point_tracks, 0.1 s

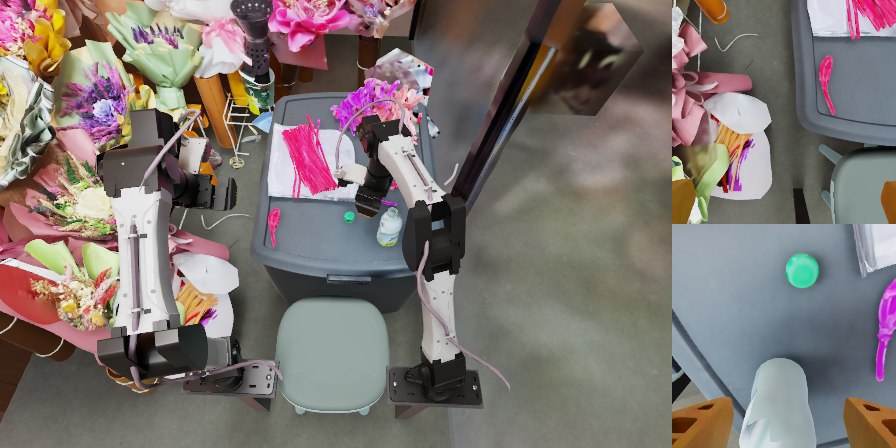R 89 -57 968, -7 51 86, 37 -78 50, 54. L -266 -59 744, 2 6 100, 100 6 -3, 94. Camera 916, 1 -54 -84
0: (378.6, 172.7, 0.865)
1: (365.9, 213.1, 0.949)
2: (375.2, 191.3, 0.987)
10: (174.4, 184.6, 0.624)
11: (230.2, 196.3, 0.743)
12: (173.4, 192.8, 0.745)

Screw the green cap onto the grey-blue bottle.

0: (366.7, 172.5, 0.899)
1: (357.7, 211.8, 0.983)
2: (363.7, 190.6, 1.020)
